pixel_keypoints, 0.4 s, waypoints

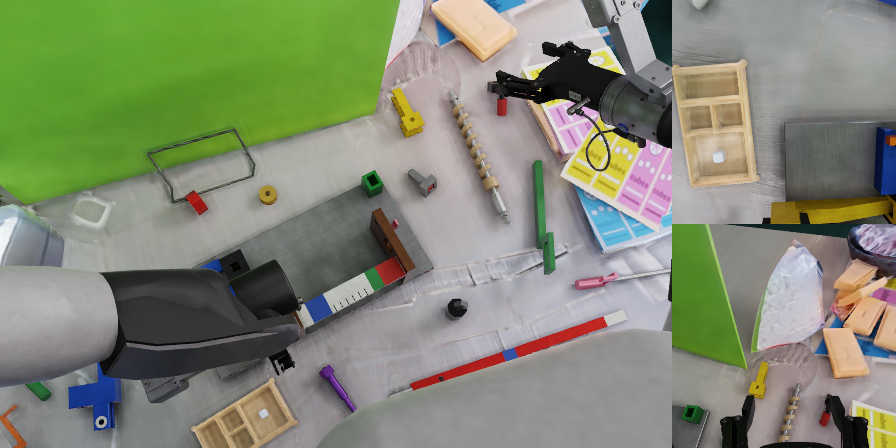R 249 -206 787, -47 -45 76, 83 -52 20, 70. L -85 176 869, 1 35 94, -46 -83 31, 28. Camera 928, 0 -34 -94

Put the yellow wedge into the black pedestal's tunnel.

L428653504435666499441684509
